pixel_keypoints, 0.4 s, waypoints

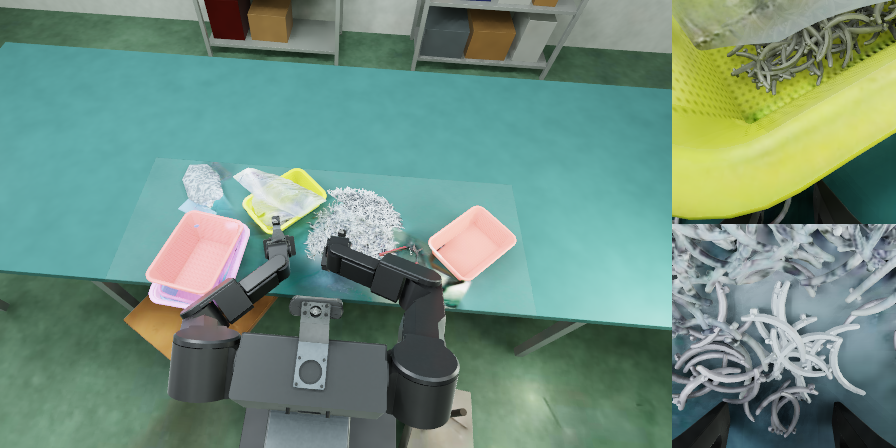R 4 157 1329, -2 53 85, 99 14 -6, 51. L -197 68 1376, -11 -11 99, 99 -13 10, 24. Camera 1229, 2 -52 -85

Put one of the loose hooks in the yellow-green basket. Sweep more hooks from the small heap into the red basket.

R500544501497568500502569502 L443538501447528500442529501
